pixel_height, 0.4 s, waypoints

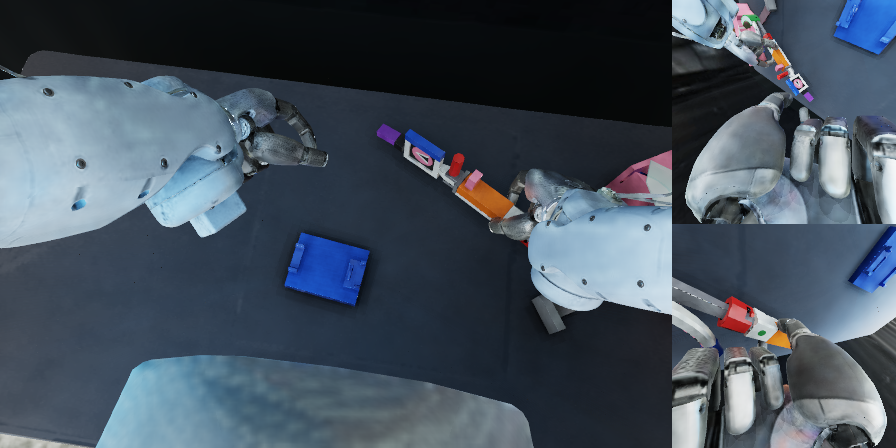R 242 710 265, -21 98 4, -67 -11 -74, 28, tips -53 -75 197, -50 -111 198, -27 -76 98, -7 -80 92, 11 -87 83. L -24 555 283, 67 74 -10, -44 50 75, 22, tips -46 81 195, -45 111 195, -22 76 100, -3 78 94, 16 85 83. Camera 773, 0 94 33, 100 0 0

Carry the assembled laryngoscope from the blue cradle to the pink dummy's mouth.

R514211057500504500487t500500500i500499500 L316152218500500500502t500500500i500499500m500500500
